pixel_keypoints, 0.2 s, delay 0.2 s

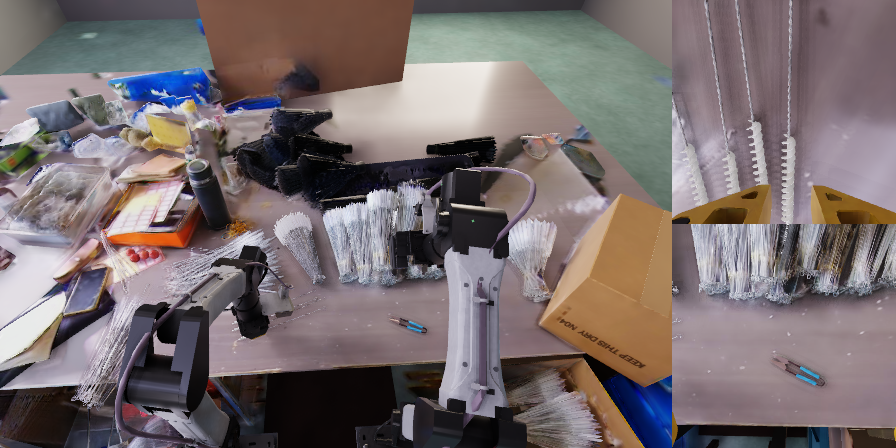R 175 60 681, -5 22 97, 100 -3 5, 94. L -199 256 860, 0 66 75, 40 69 -61, 16. Camera 854, 0 -66 -75

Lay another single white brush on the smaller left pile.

R609530500 L413625524424667522421653517
